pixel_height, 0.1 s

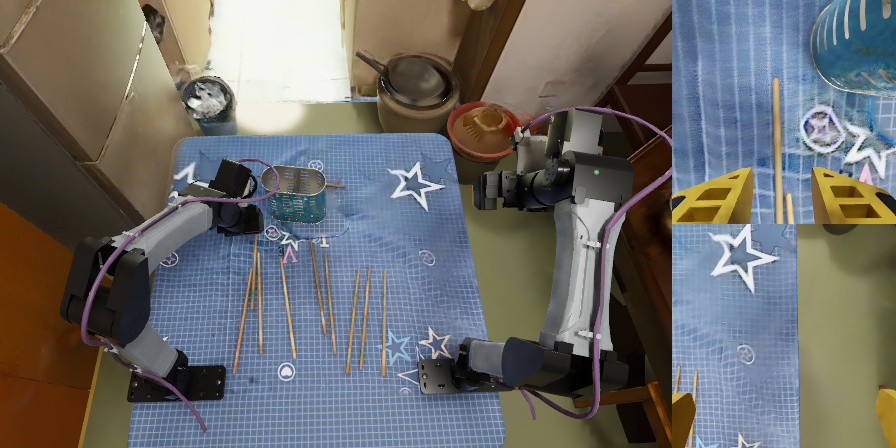R 325 619 394, -1 89 46, 100 0 1, 93. L -203 853 452, 13 94 31, 99 -15 3, 28. Camera 920, 1 88 47, 100 -1 0

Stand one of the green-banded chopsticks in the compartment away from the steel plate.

R509195302 L253224053503500499499
